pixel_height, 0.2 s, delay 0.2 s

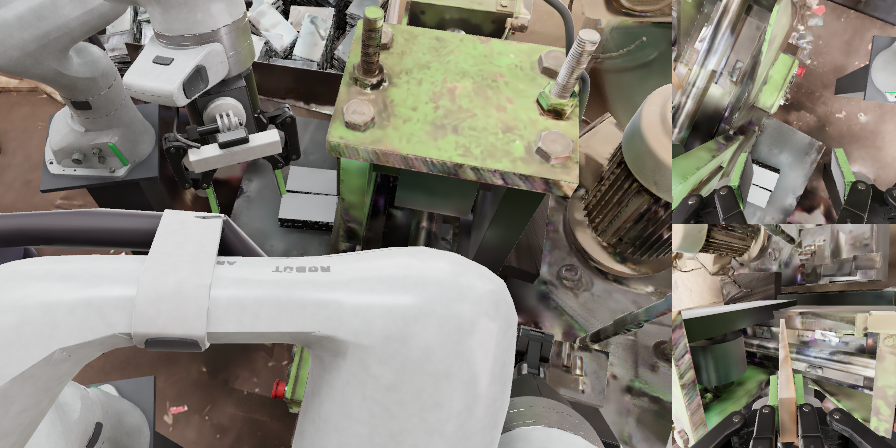R 163 529 133, 22 82 53, -19 57 -80, 13. L -104 566 354, 11 94 -33, -95 0 -31, 74. Camera 974, 0 87 49, 100 0 0

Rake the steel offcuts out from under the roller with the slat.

R485389458517501493487 L248197409500500500501
